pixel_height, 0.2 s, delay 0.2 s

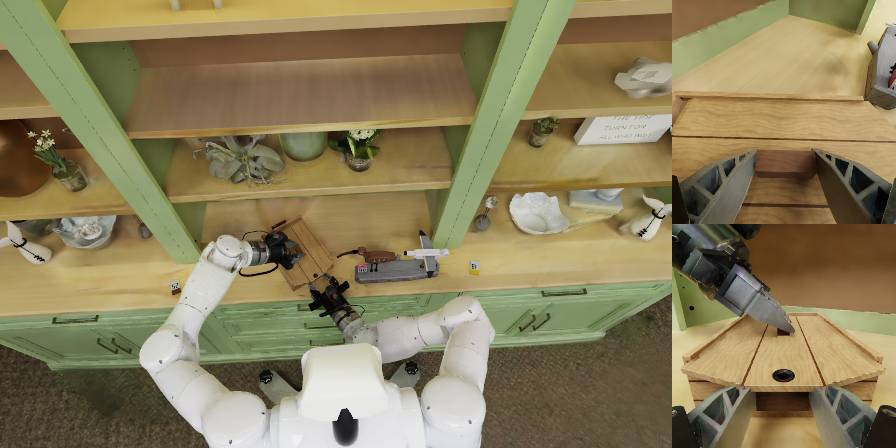R -98 1225 573, -54 14 83, 83 -1 55, 40. L -156 1192 661, 65 64 42, 56 -2 -83, 44. Camera 1265, -2 84 54, 100 2 0

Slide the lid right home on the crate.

R316278040500500500461 L297248071500499501456
